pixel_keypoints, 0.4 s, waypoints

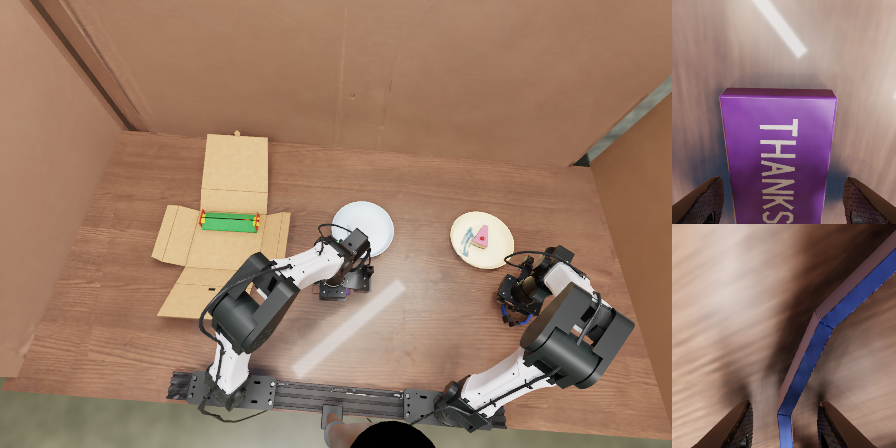R 463 214 929, -2 45 89, 84 50 -23, 32. L -8 173 937, -1 44 90, -3 90 -44, 56. Camera 932, 2 -44 -90

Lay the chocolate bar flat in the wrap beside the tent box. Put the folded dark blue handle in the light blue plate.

R691599501661610500675623502 L496572502496611504496575500
